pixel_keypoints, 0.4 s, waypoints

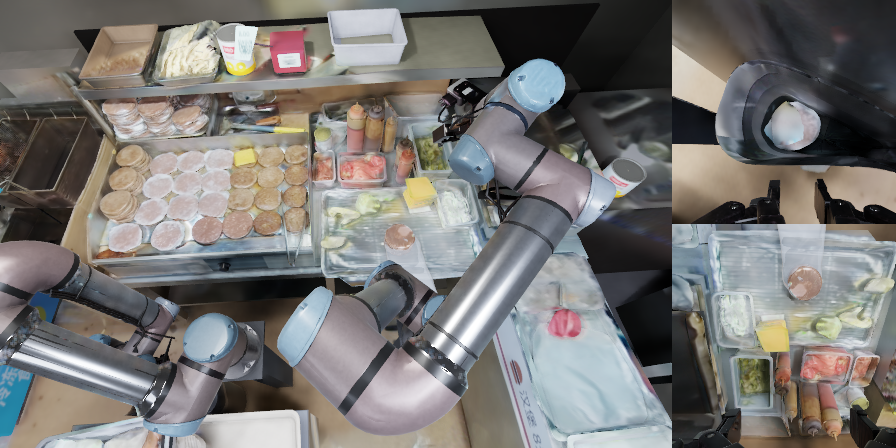R 292 -201 803, -2 1 100, -100 9 -2, 88. L -593 507 1146, 18 56 81, -90 43 -10, 30. Camera 1025, -2 -49 -87

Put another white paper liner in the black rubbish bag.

L292636430311656440319641448
